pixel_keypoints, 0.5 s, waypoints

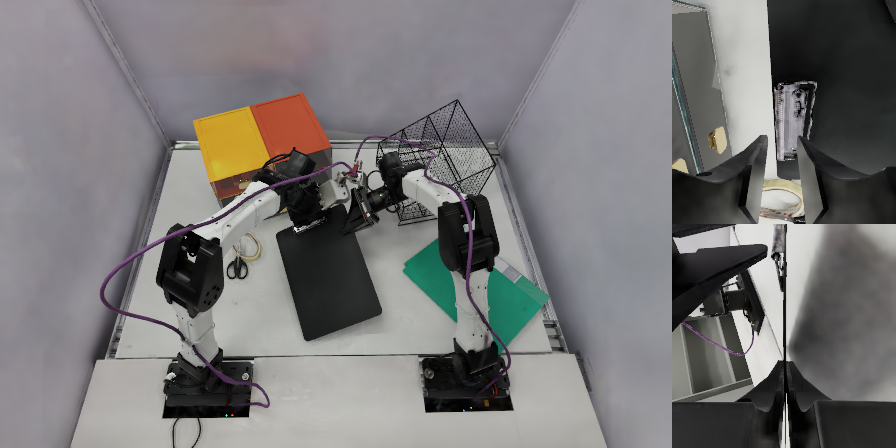R 24 13 987, -89 40 24, 34 22 91, 2. L -76 -19 1002, 37 20 91, 32 89 -33, 23. Camera 970, 0 -53 -85

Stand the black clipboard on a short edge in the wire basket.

R555472468512499474513501467 L427468443455501446450475451
